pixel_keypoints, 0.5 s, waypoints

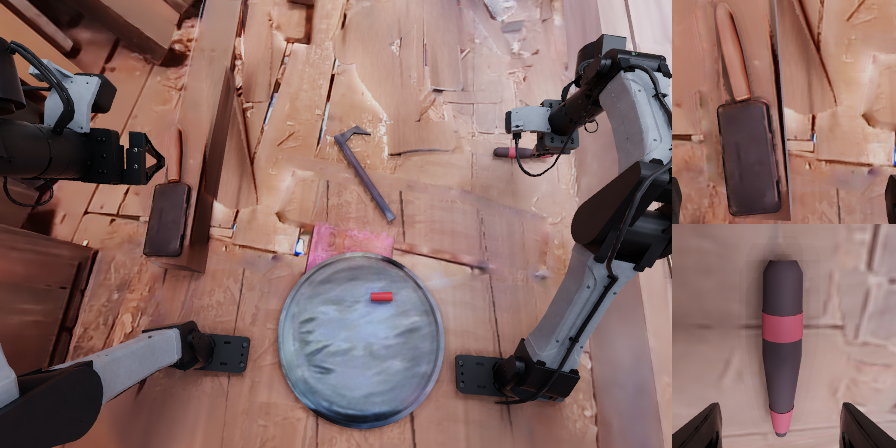R 454 -186 722, 4 18 98, 8 -98 18, 57. L -314 -97 473, 7 -14 99, 100 8 -6, 98. Camera 714, -3 -33 -94

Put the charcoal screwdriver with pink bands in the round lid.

R724352555691414546690365547 L213393499328406500253399499
